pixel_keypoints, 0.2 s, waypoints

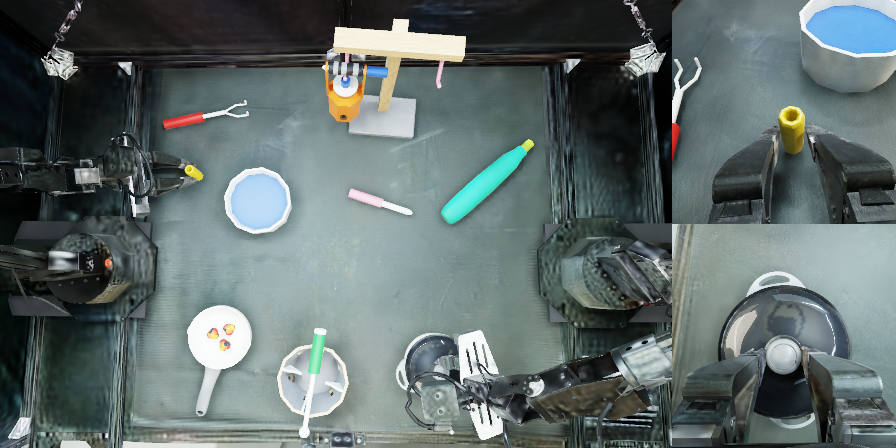R 182 252 729, -38 17 91, -17 -98 12, 26. L -283 -99 830, 89 -10 45, 17 98 -12, 19. Camera 843, -3 -11 -99

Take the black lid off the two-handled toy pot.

R655737500607728502604711498 L273423463346425467344410464
